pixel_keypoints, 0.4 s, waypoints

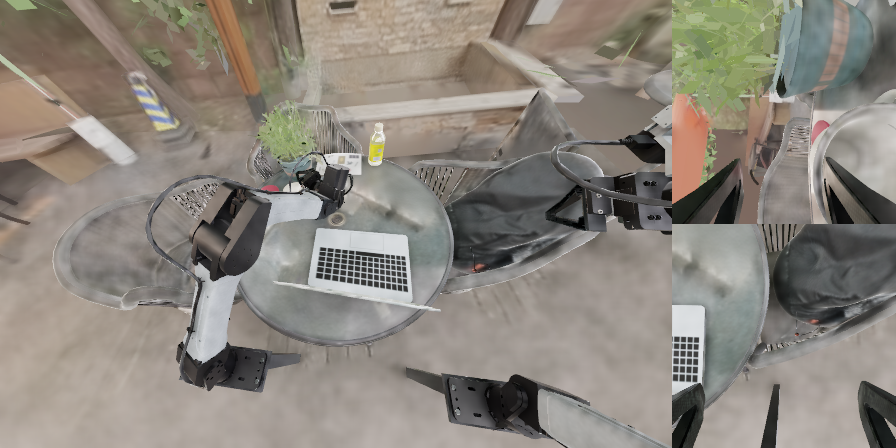R 394 -14 289, 11 12 99, 99 5 -12, 98. L -118 -158 666, -63 -50 60, 29 57 77, 51. Camera 575, -7 -56 -82

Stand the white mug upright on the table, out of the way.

R889454500 L486460550470448535465433563
